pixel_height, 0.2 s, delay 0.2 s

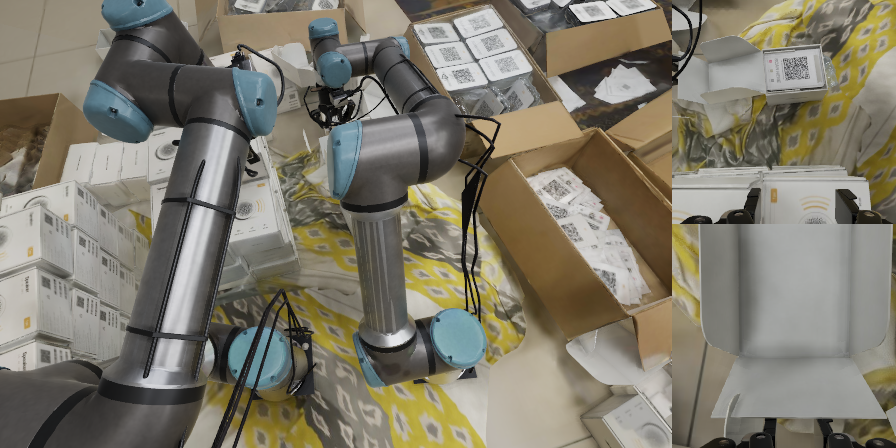R -21 863 777, 7 98 -20, -94 0 -34, 29. L -183 563 468, 25 97 6, 24 0 -97, 56. Camera 973, -2 89 46, 100 2 0

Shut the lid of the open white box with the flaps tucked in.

R339135123496500499501 L251148410500500500500
